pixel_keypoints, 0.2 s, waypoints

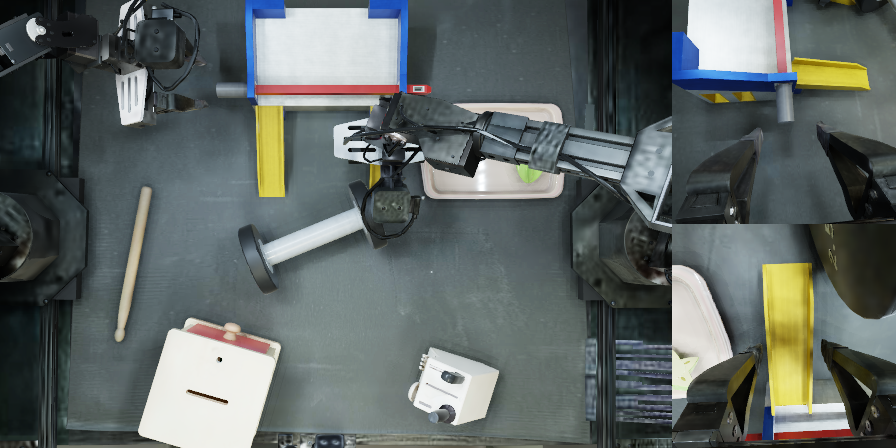R 70 -114 832, -2 5 100, -100 0 -2, 52. L -190 -196 753, 63 2 77, 1 100 -4, 51. Camera 854, 1 -3 -100

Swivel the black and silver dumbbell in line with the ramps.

R557355456568383463523382462 L283256500364329500364250500
